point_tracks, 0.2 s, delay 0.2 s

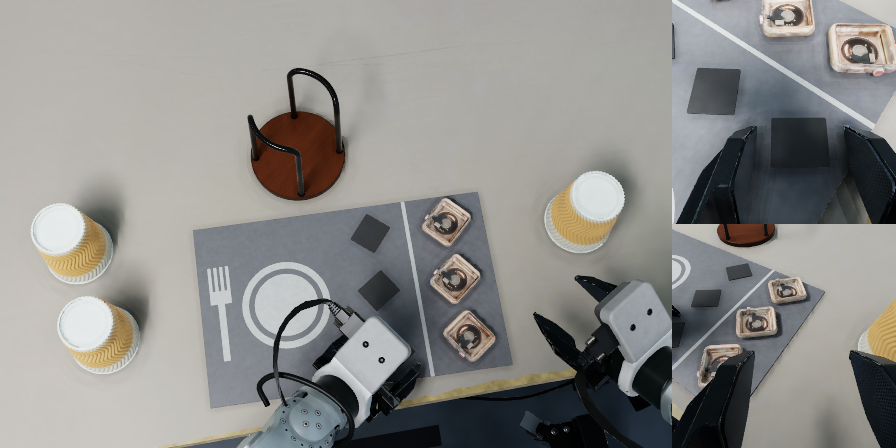R 216 74 867, -58 -51 64, 76 -62 20, 52. L 58 128 932, 56 -33 76, 70 67 -22, 51. Camera 938, 0 -31 -95
0: (667.1, 380.7, 0.791)
1: (537.0, 327.0, 0.860)
2: (591.0, 278.7, 0.875)
10: (326.5, 407.3, 0.840)
11: (418.8, 375.4, 0.924)
12: (368.3, 325.7, 0.940)

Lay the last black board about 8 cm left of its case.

0: (667.2, 380.6, 0.790)
1: (536.9, 327.0, 0.860)
2: (591.2, 278.5, 0.874)
10: (300.3, 405.4, 0.811)
11: (397.4, 371.3, 0.895)
12: (343.9, 320.4, 0.911)
